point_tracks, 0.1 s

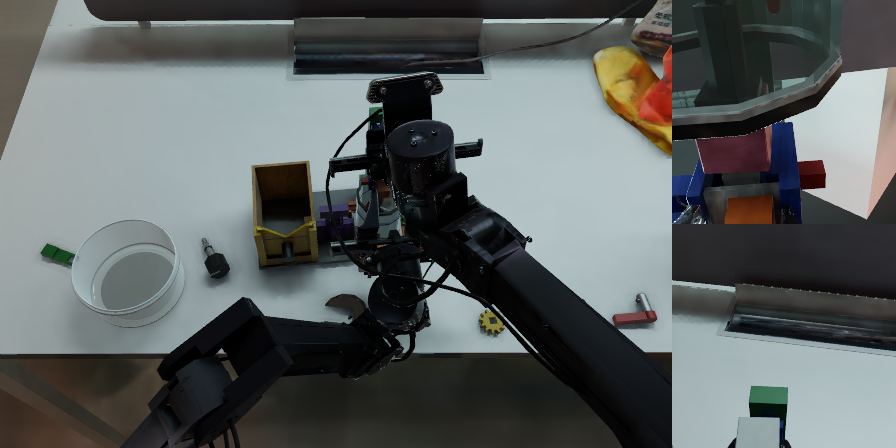R 68 -122 731, -13 -63 77, 99 -12 8, 14. L 69 -43 833, -12 -91 40, -99 9 -10, 27. Camera 852, 0 -51 -86
0: (415.0, 180.7, 0.639)
1: (378.4, 125.9, 0.730)
2: (405.6, 123.1, 0.733)
10: (400.1, 274.0, 0.785)
11: (369.3, 194.2, 0.830)
12: (402.5, 191.4, 0.835)

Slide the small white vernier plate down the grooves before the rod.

0: (415.1, 180.7, 0.639)
1: (384.1, 125.3, 0.731)
2: (400.2, 123.7, 0.732)
10: (400.1, 273.8, 0.783)
11: (368.6, 193.9, 0.828)
12: (402.1, 190.9, 0.833)
